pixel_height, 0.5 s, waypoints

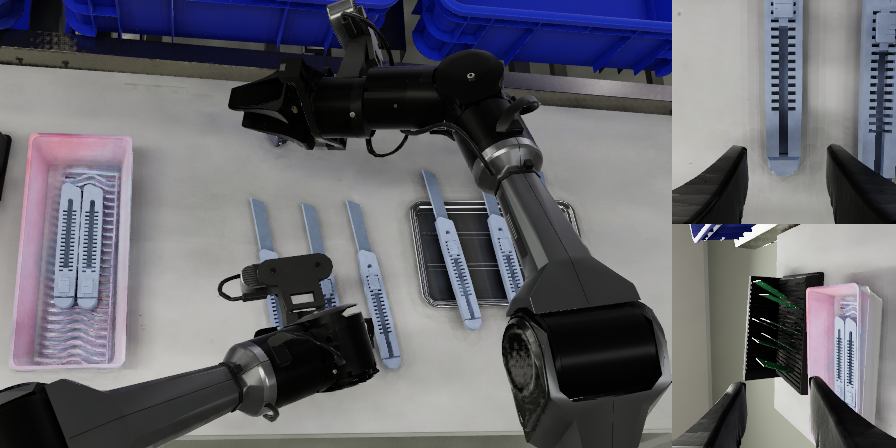R 27 629 440, -88 44 18, 46 89 8, 31. L 100 830 263, -5 96 29, 98 -1 21, 42. Camera 875, 16 88 45, 98 -18 0

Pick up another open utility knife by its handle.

R249107246500500500499 L289359013499500501498
